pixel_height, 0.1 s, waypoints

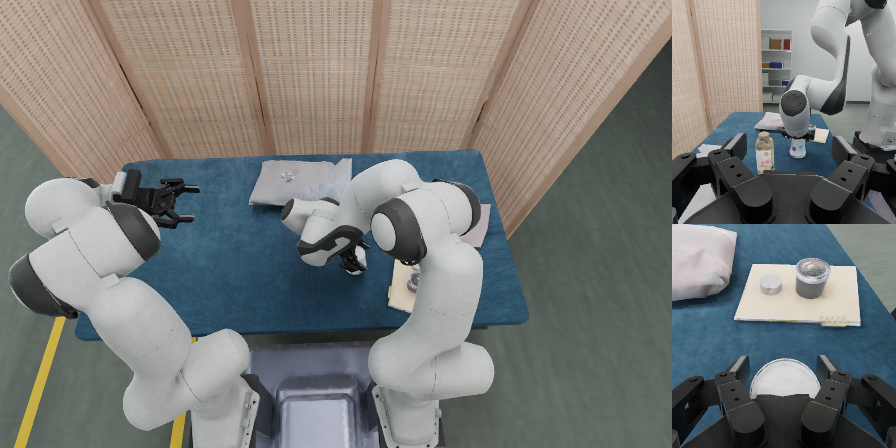R 105 1161 575, 70 71 -9, -13 1 -99, 68. L -368 903 605, 99 12 4, 4 0 -100, 85. Camera 1225, 1 86 52, 100 -1 0

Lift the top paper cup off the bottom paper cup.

R364257064500500499484 L195203322500500500499
